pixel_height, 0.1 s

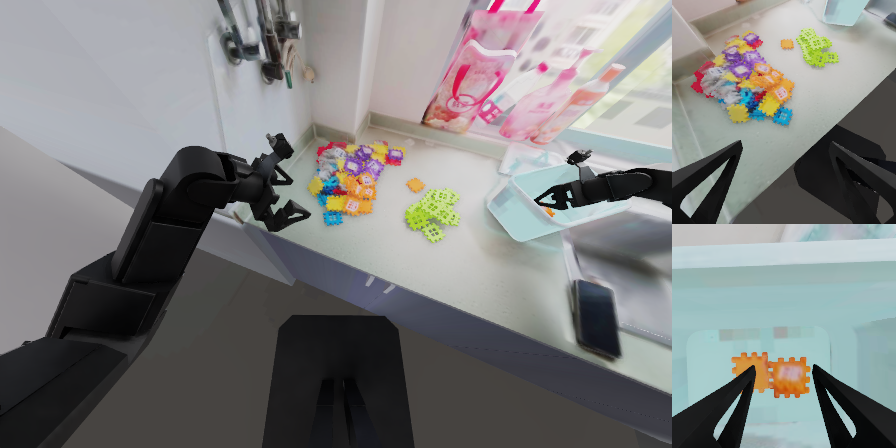R 631 438 345, -10 91 40, 97 -1 25, 64. L -82 318 252, 63 70 33, 46 0 -89, 99. Base. Camera 482, 1 86 51, 100 -1 0

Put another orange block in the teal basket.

R547200043498500500501 L296197164500500500500 B500500500
